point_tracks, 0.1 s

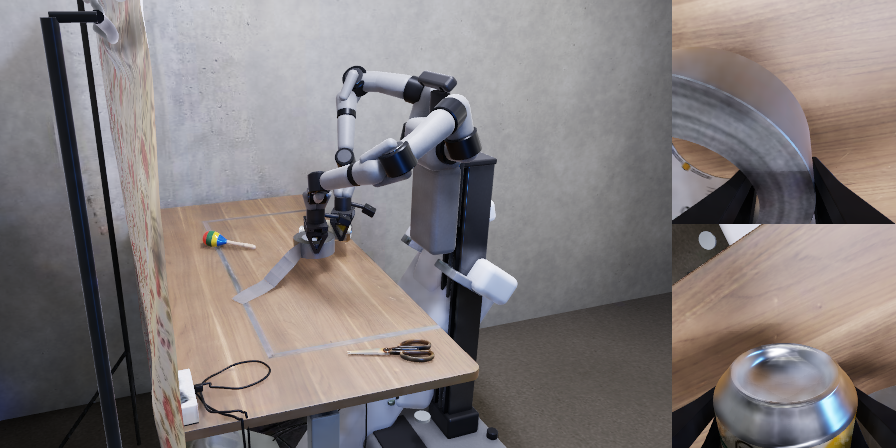R 22 34 2045, -1 94 34, -18 33 -93, 63. L -64 74 1912, -1 93 38, 17 37 -91, 33. Camera 818, 0 -94 -34
0: (343.0, 200.1, 2.004)
1: (344.7, 230.0, 2.083)
2: (340.5, 238.5, 2.006)
10: (315.6, 212.0, 1.867)
11: (316.9, 251.2, 1.888)
12: (314.5, 244.3, 1.937)

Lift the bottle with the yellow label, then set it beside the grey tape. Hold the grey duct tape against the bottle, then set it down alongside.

0: (343.0, 200.1, 2.004)
1: (343.8, 232.0, 2.065)
2: (341.6, 236.4, 2.025)
10: (316.4, 211.4, 1.876)
11: (316.9, 248.3, 1.910)
12: (316.0, 245.8, 1.929)
